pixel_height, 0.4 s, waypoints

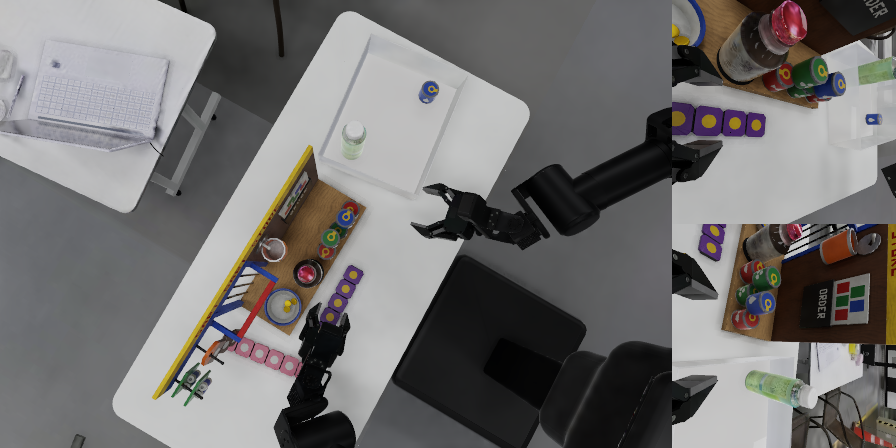R 187 977 128, -77 57 28, 34 0 94, 74. L -8 1058 -109, 23 72 65, 92 4 -38, 56. Camera 1151, 0 100 9, 100 0 0

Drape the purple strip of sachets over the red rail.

R420208173500500500501 L332316077490513499499
